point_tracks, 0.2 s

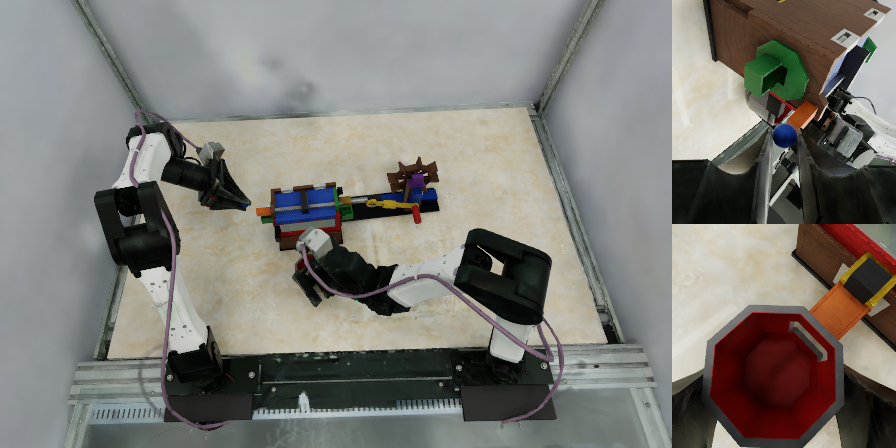R -55 113 989, -66 -20 72, 63 -68 39, 76. L -210 -49 975, 82 24 52, 55 -61 -57, 17. Camera 963, -4 -51 -86
0: (347.8, 289.6, 0.903)
1: (298.2, 288.8, 0.971)
2: (325.4, 258.5, 1.008)
10: (190.4, 187.1, 0.913)
11: (246.6, 197.1, 0.965)
12: (239.7, 207.6, 0.986)

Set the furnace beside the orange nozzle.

0: (347.3, 288.6, 0.914)
1: (304.2, 282.7, 0.990)
2: (319.5, 264.9, 1.012)
10: (190.3, 187.2, 0.913)
11: (244.9, 199.7, 0.970)
12: (241.2, 205.3, 0.981)
